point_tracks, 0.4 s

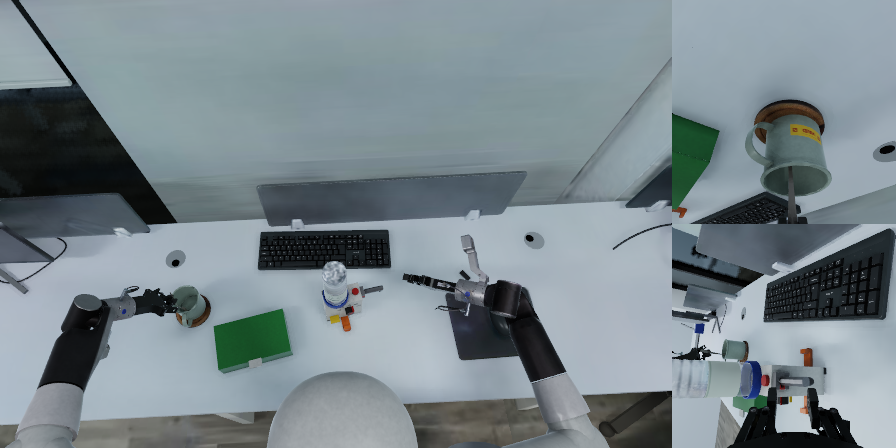R 210 154 1144, -81 -12 58, 52 31 79, 29. L -469 216 1158, 42 4 91, -75 -55 37, 11. Camera 1252, -2 -50 -87
0: (452.6, 288.1, 1.074)
1: (407.6, 277.2, 1.124)
2: (414.2, 280.7, 1.163)
10: (133.8, 306.2, 1.049)
11: (167.3, 296.7, 1.163)
12: (173.7, 303.4, 1.152)

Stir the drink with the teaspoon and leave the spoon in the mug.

0: (452.6, 288.1, 1.074)
1: (407.5, 277.1, 1.124)
2: (414.3, 280.7, 1.164)
10: (141.5, 303.8, 1.050)
11: (175.4, 295.6, 1.163)
12: (179.7, 299.9, 1.155)
